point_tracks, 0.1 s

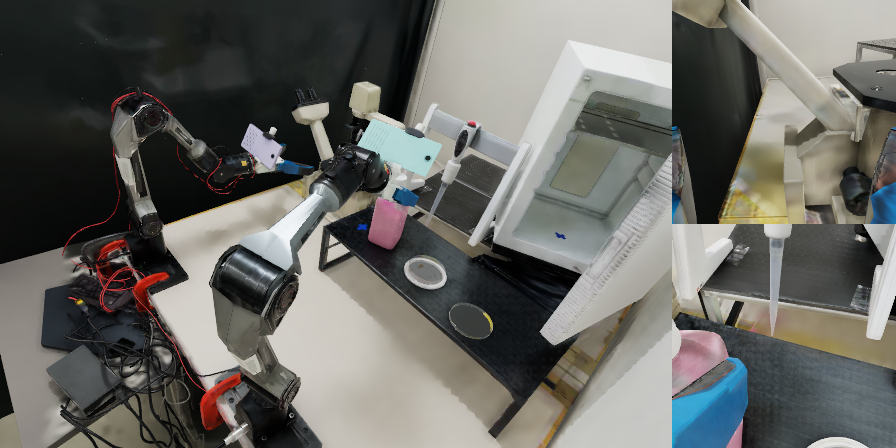R 141 -74 895, 41 0 91, 83 41 -38, 72. L -126 -219 1280, 70 -26 66, 66 58 -47, 139. Camera 855, 12 -79 -60
0: (380.4, 188.0, 0.786)
1: (379.1, 185.2, 0.913)
2: (414.2, 200.2, 0.878)
10: (269.1, 164.4, 1.201)
11: (313.5, 170.8, 1.243)
12: (284.2, 147.2, 1.318)

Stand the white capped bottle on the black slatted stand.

0: (373.9, 175.7, 0.734)
1: (373.6, 171.7, 0.860)
2: (411.3, 187.4, 0.825)
10: (269.1, 164.3, 1.201)
11: (313.5, 170.7, 1.243)
12: (284.1, 147.1, 1.318)
